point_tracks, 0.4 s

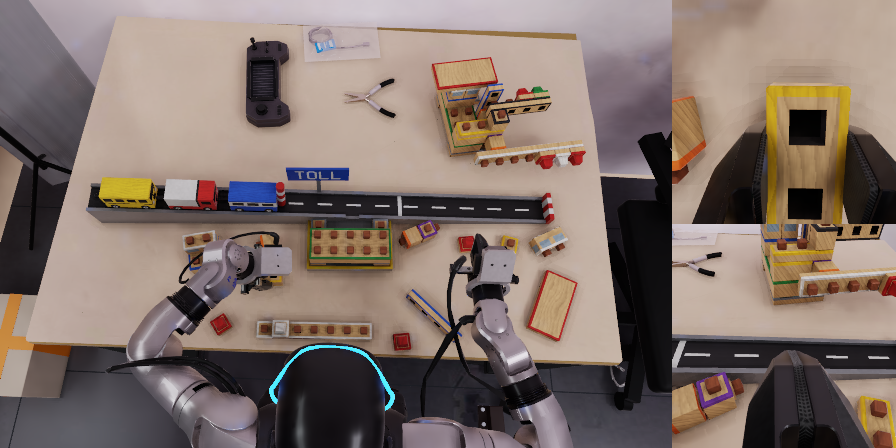R 256 28 884, 3 -81 58, 100 3 -2, 0. L -133 106 984, 35 30 89, 5 94 -34, 31. Camera 985, 0 -34 -94
0: (488.3, 300.2, 0.814)
1: (473.1, 239.5, 0.884)
2: (484.3, 239.9, 0.884)
10: (238.1, 263.2, 0.877)
11: (269.6, 289.7, 0.975)
12: (269.5, 264.6, 0.993)

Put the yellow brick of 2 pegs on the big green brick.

0: (489.1, 301.1, 0.811)
1: (459.4, 240.7, 0.881)
2: (492.6, 240.9, 0.883)
10: (236.9, 264.0, 0.869)
11: (269.9, 282.3, 0.972)
12: (269.9, 272.4, 0.978)
